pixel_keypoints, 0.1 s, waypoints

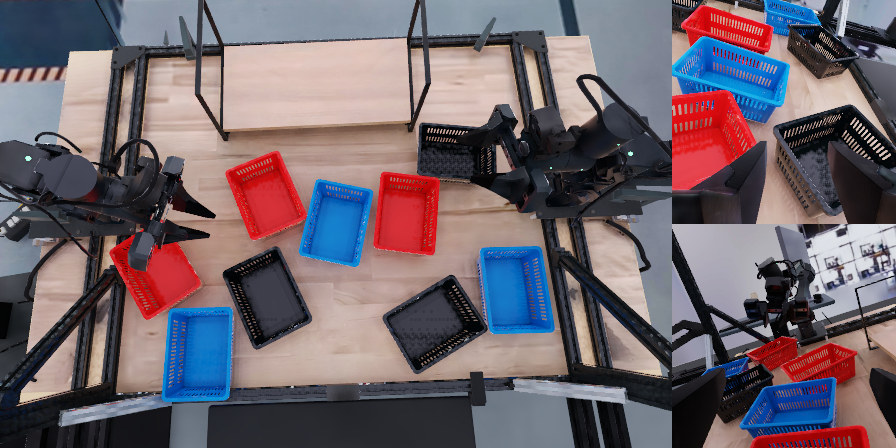R 212 -104 604, -100 5 -6, -8 -83 55, 80. L -216 1 628, 90 29 33, -9 86 -50, 33. Camera 765, -1 -25 -97

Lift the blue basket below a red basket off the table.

L291490484363549506371512505
